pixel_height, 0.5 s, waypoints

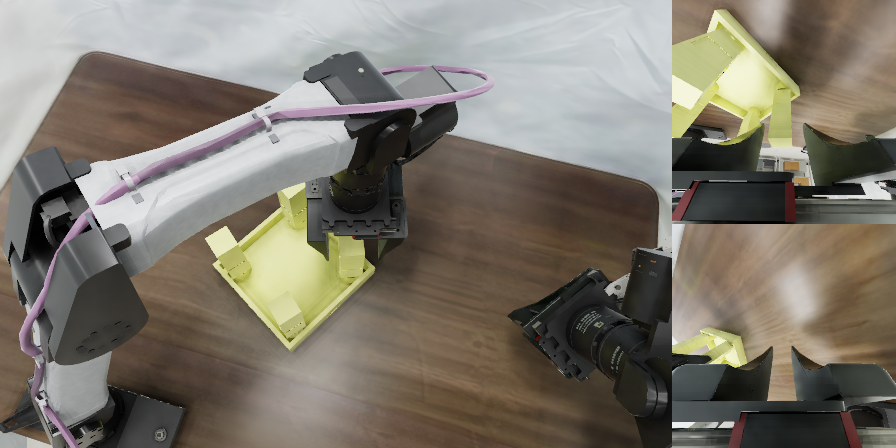R 236 595 107, -5 86 50, 65 41 -64, 28. L 22 570 195, 0 100 0, 100 0 2, 62. Camera 683, 0 93 37, 100 0 0

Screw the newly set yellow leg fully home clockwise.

R528322087500500500499 L353247112500500500438
